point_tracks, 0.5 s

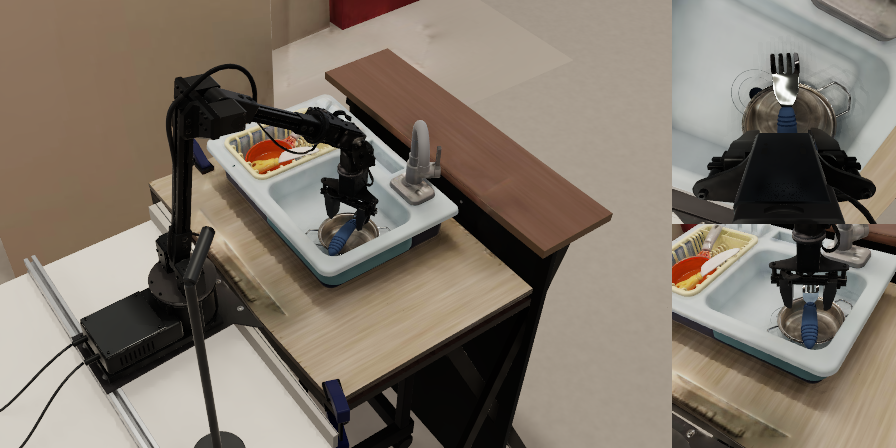R 19 -15 1381, -2 72 69, 85 38 -36, 45. Camera 1041, 0 -72 -69
0: (350.4, 157.4, 1.298)
1: (330.5, 207.5, 1.393)
2: (365.3, 222.6, 1.369)

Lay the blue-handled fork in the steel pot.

0: (347.4, 126.1, 1.270)
1: (325.9, 178.1, 1.368)
2: (367.2, 194.7, 1.340)
